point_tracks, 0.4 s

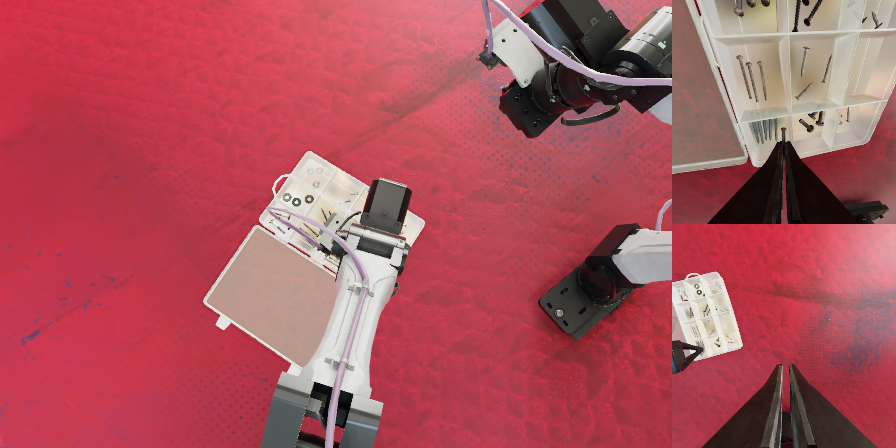R 235 -161 756, -22 -2 97, 74 -66 15, 7. L 64 70 898, 10 15 98, 58 -81 6, 2. Camera 923, 0 -29 -96
0: (565.2, 85.6, 0.639)
1: (503.3, 111.0, 0.754)
2: (516.9, 98.7, 0.758)
10: (372.8, 261.1, 0.780)
11: (379.8, 262.1, 0.898)
12: (371.9, 273.2, 0.897)

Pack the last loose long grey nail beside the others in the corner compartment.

0: (565.3, 85.6, 0.639)
1: (503.6, 110.8, 0.754)
2: (516.7, 98.9, 0.758)
10: (372.8, 261.4, 0.775)
11: (379.7, 261.4, 0.894)
12: (372.5, 271.7, 0.893)
